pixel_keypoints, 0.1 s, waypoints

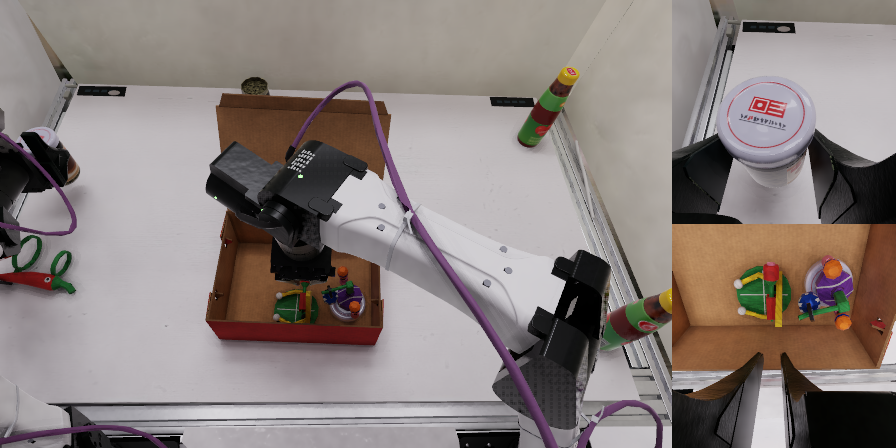R -46 72 592, -2 22 97, 100 6 1, 16. L -510 -124 724, -4 -75 66, 100 -3 3, 60. Camera 702, 4 -51 -86

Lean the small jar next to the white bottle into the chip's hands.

R464558501458573500480575500 L172460483216382478193382478
